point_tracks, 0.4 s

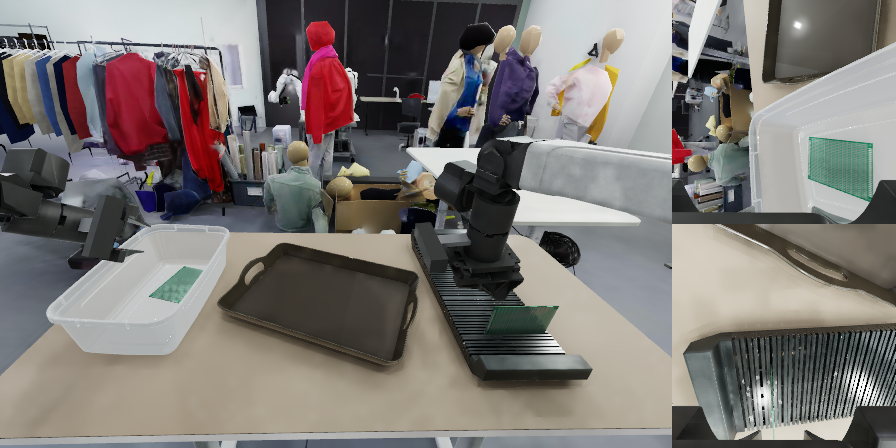R 283 111 537, 8 81 59, -3 -59 81, 36. L -388 28 605, 53 23 81, -14 97 -19, 48. Camera 477, 3 -89 -46
0: (515.2, 233.5, 0.467)
1: (504.7, 299.8, 0.514)
2: (489.9, 275.7, 0.560)
10: (64.2, 223.6, 0.508)
11: (135.7, 254.9, 0.599)
12: (144.7, 221.3, 0.612)

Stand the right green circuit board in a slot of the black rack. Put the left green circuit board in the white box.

0: (518.0, 230.9, 0.459)
1: (507.7, 298.2, 0.507)
2: (492.9, 274.0, 0.552)
10: (64.2, 223.7, 0.508)
11: (135.7, 255.0, 0.599)
12: (144.7, 221.2, 0.612)
